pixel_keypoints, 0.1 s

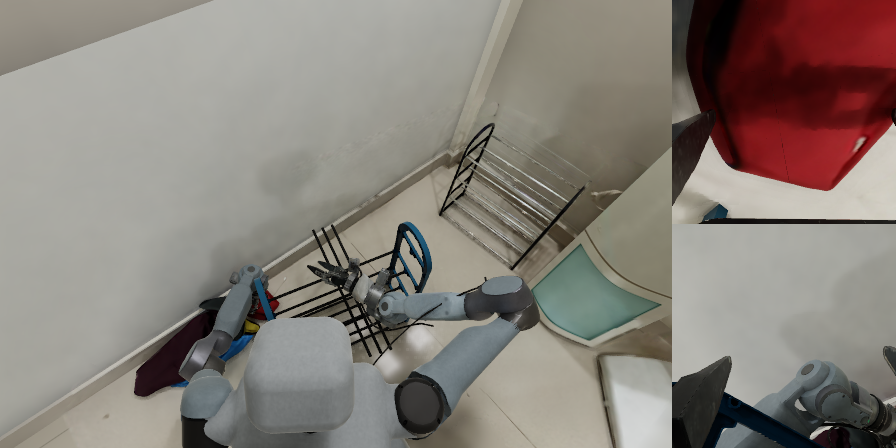R -73 131 1231, -87 -42 27, 32 -5 95, 92. L -329 332 1616, -8 47 88, 31 -83 47, 101. Camera 1591, 0 -54 -84

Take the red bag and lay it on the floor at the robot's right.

R510585500470563496484556504 L421606518430600516418639516
